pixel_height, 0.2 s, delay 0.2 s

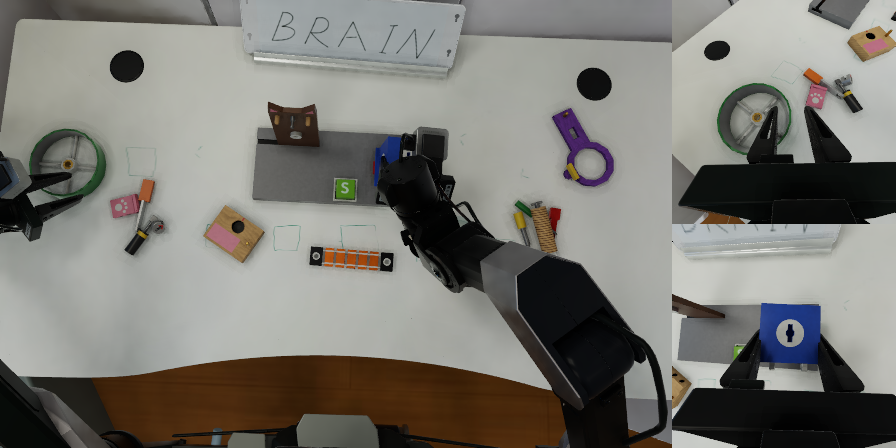R 108 875 242, -6 70 71, 99 15 -5, 66. L -416 893 208, 69 57 44, 54 -1 -84, 39. Camera 951, 0 99 17, 100 0 0

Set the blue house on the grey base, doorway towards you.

R405164071501500501459 L068189058500500500499
